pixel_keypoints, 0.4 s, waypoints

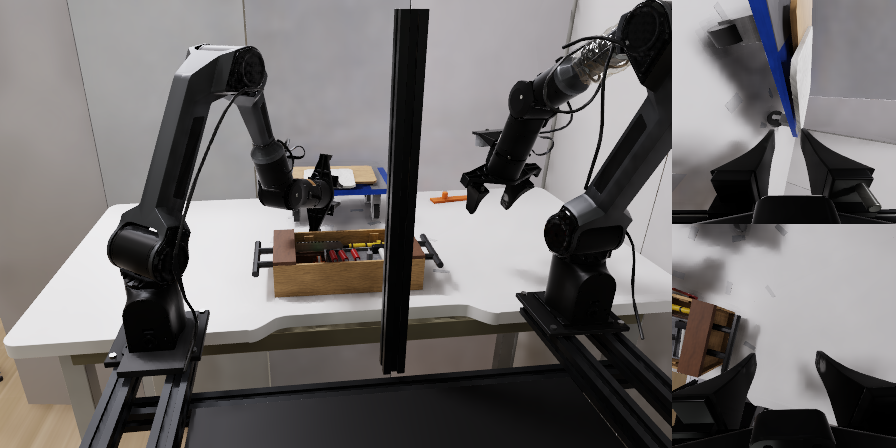R 290 -37 952, -13 74 66, 92 -15 36, 75. L -2 -65 1092, 44 -4 90, 15 -98 -12, 32. Camera 475, 0 -92 -40

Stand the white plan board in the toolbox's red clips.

R679392498634475501677465500 L470450503497434504494465503
